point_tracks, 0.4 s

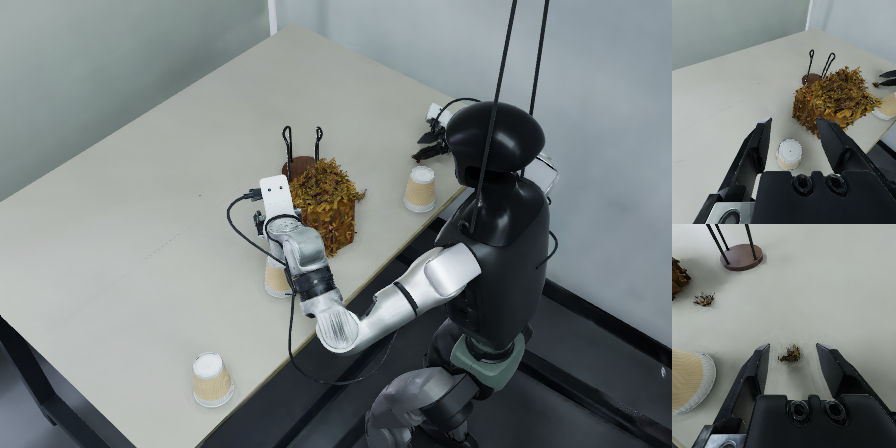R 200 -177 1678, -78 26 57, 26 -70 67, 50. L -112 -23 1297, -22 -28 93, 97 -20 17, 49. Camera 1145, 0 -68 -73
0: (464.8, 132.7, 1.610)
1: (417.6, 158.8, 1.655)
2: (422.9, 140.4, 1.702)
10: (285.1, 230.1, 1.185)
11: (293.4, 207.7, 1.303)
12: (256.3, 215.0, 1.291)

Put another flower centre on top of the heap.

0: (463.2, 143.1, 1.631)
1: (417.2, 167.1, 1.682)
2: (421.7, 151.4, 1.721)
10: (285.0, 230.0, 1.185)
11: (293.5, 207.6, 1.303)
12: (256.2, 215.0, 1.291)
